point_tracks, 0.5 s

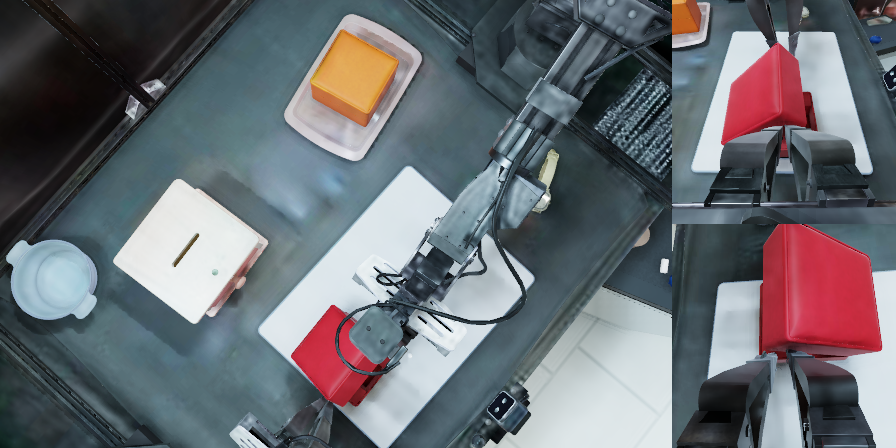R 65 155 721, -27 64 72, -74 -61 27, 3. L -17 244 703, 55 -56 62, 74 67 -7, 0. Camera 848, 0 -10 -100
0: (416.5, 288.9, 0.634)
1: (389.9, 342.4, 0.718)
2: (377.4, 331.4, 0.724)
10: (266.4, 483.7, 0.629)
11: (328.8, 411.5, 0.702)
12: (317.7, 401.2, 0.704)

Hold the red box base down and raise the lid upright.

0: (431.4, 282.1, 0.625)
1: (392.4, 332.9, 0.709)
2: (379.6, 321.5, 0.712)
10: (256.1, 497.8, 0.629)
11: (319.7, 423.4, 0.701)
12: (308.6, 413.2, 0.702)
